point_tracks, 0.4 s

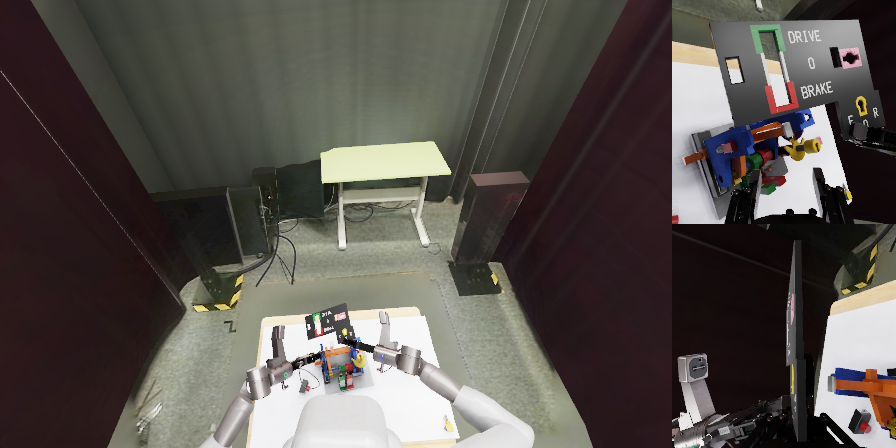R 20 438 1124, -88 -7 48, 38 51 77, 6. L -72 489 1124, 66 -1 75, 69 -38 -61, 52. Camera 1386, -3 -71 -71
0: (371.2, 349.4, 1.067)
1: (340.1, 340.2, 1.114)
2: (342.6, 341.6, 1.134)
10: (292.1, 366.2, 1.034)
11: (323.1, 353.4, 1.102)
12: (310.7, 355.6, 1.146)

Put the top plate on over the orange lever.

0: (387.9, 366.7, 1.086)
1: (356.0, 355.6, 1.112)
2: (356.2, 357.6, 1.127)
10: (308.9, 369.1, 1.008)
11: (341.0, 368.3, 1.064)
12: (327.1, 367.6, 1.110)
